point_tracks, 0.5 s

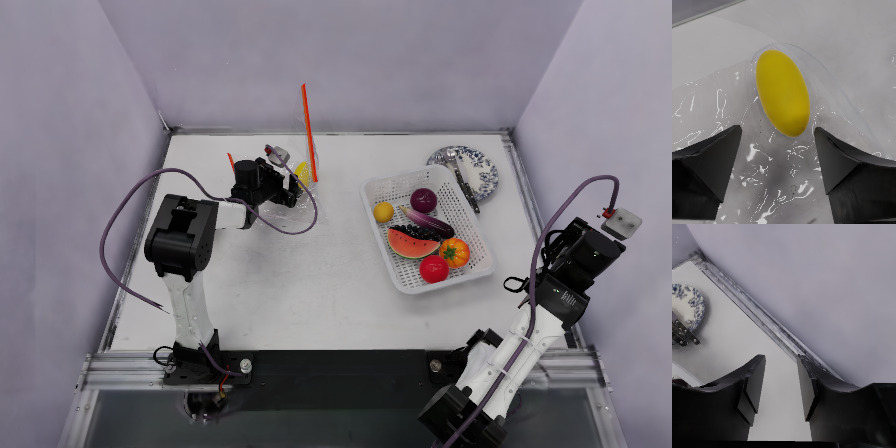R 499 50 779, 66 -39 64, 71 60 -37, 34. L -139 -115 1102, 51 -47 72, 84 42 -33, 82. Camera 944, -1 -52 -86
0: (562.0, 276.1, 0.702)
1: (565.9, 240.0, 0.789)
2: (590.8, 256.3, 0.769)
10: (261.3, 202.0, 1.015)
11: (302.5, 191.4, 1.085)
12: (274.6, 177.9, 1.119)

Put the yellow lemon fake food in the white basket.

0: (561.9, 276.2, 0.703)
1: (565.8, 240.0, 0.789)
2: (590.9, 256.3, 0.769)
10: (273.1, 197.4, 1.056)
11: (312.3, 187.7, 1.126)
12: (285.0, 174.6, 1.159)
